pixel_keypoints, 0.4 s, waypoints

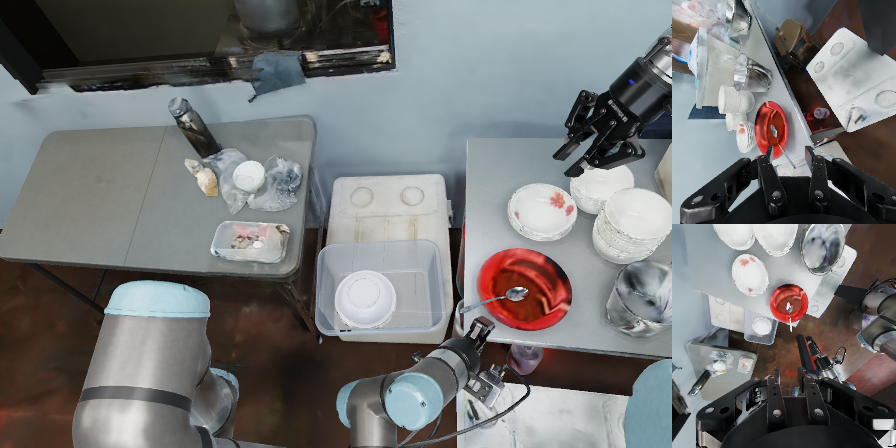R 364 -97 722, -38 60 71, 22 80 -56, 32. L 293 227 926, 59 -12 80, -31 88 36, 54. Camera 1072, -16 -54 -83

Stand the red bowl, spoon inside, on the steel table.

R795318500724391498738424502 L622700498636692499654645497
